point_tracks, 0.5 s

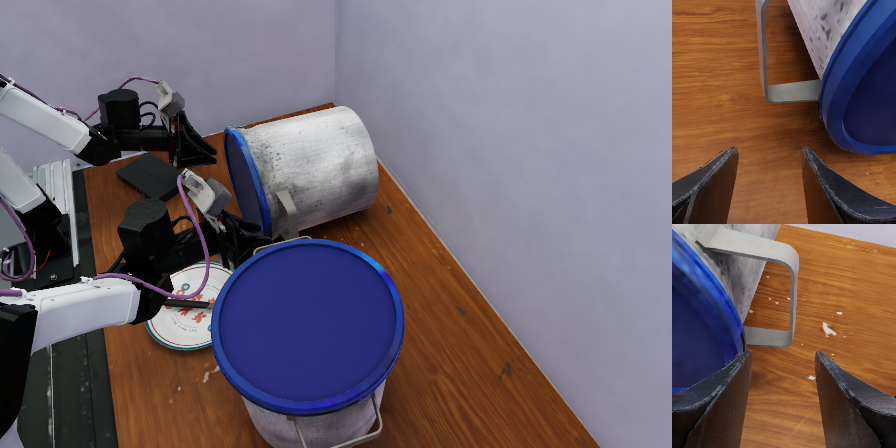R -135 16 807, 80 -38 46, 60 55 -58, 38. L -287 -162 1044, 96 -2 27, 22 65 -73, 37. Camera 786, 0 -66 -75
0: (196.1, 261.3, 0.751)
1: (251.8, 223.9, 0.824)
2: (268.2, 242.3, 0.790)
10: (155.4, 152.4, 1.012)
11: (211.4, 160.2, 1.023)
12: (211.0, 147.0, 1.065)

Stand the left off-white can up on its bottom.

0: (195.4, 267.9, 0.755)
1: (251.0, 231.6, 0.830)
2: (267.2, 249.7, 0.795)
10: (155.9, 150.1, 1.010)
11: (211.7, 157.9, 1.018)
12: (211.8, 144.3, 1.060)
